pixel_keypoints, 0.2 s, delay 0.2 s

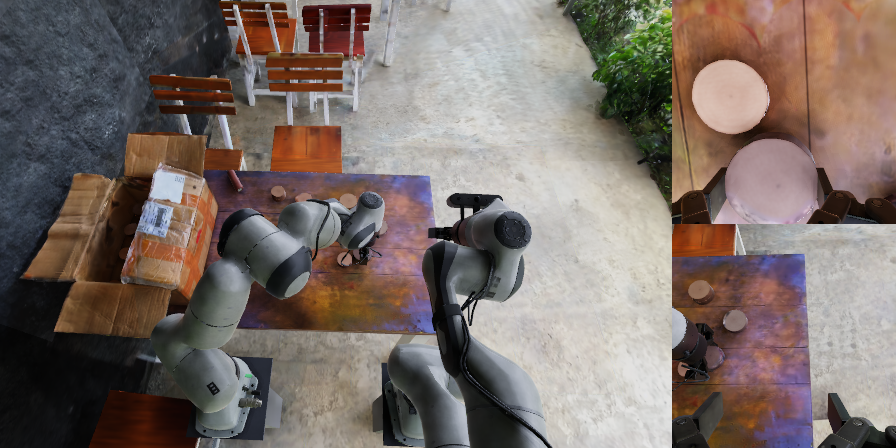R 317 30 1019, 1 5 100, 100 4 -1, 88. L 101 110 1395, -1 50 87, 7 -86 50, 72. Camera 1277, 1 -50 -86

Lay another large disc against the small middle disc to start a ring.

R630514500594515500636517500 L527521500525535493524553507
